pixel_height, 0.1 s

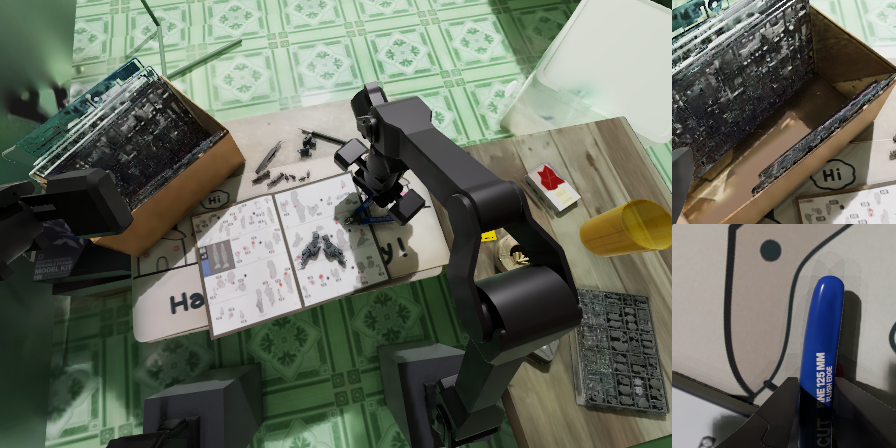R 80 565 233, 0 100 0, 68 0 -73, 10. L -306 304 138, -11 66 75, 99 0 15, 86. Camera 584, 0 96 29, 100 0 0

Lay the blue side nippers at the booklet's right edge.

R375191047500500500493 L066185280
